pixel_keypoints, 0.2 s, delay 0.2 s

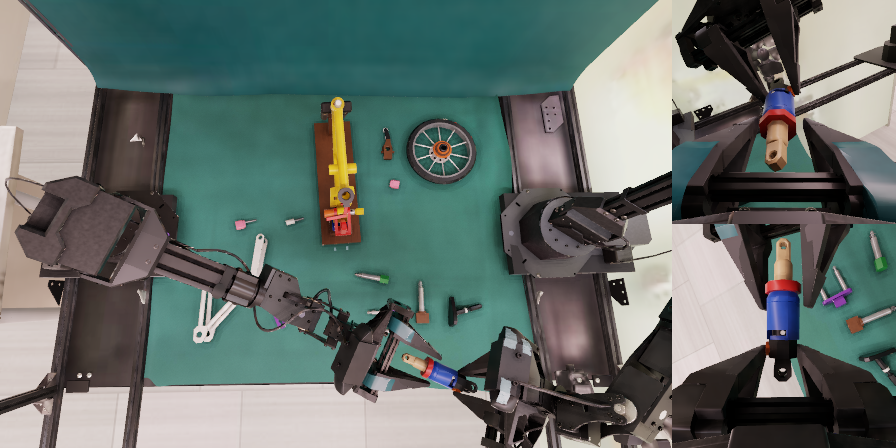R 195 247 528, -55 21 81, 38 -80 47, 25. L 146 227 539, 91 40 -6, -40 91 0, 39. Camera 793, 2 -22 -97

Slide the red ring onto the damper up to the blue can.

R707763500625749511627729489 L521664491584737491598689492
